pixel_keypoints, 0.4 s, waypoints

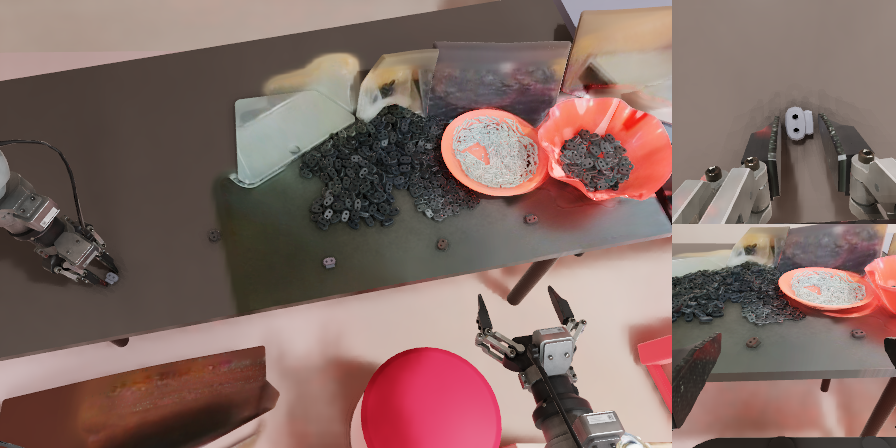R 256 96 759, -9 -73 68, 99 -13 0, 100. L -396 90 915, 27 53 80, -46 80 -38, 24. Camera 855, -4 -45 -89

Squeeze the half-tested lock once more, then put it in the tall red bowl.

L227525500269587504279568496
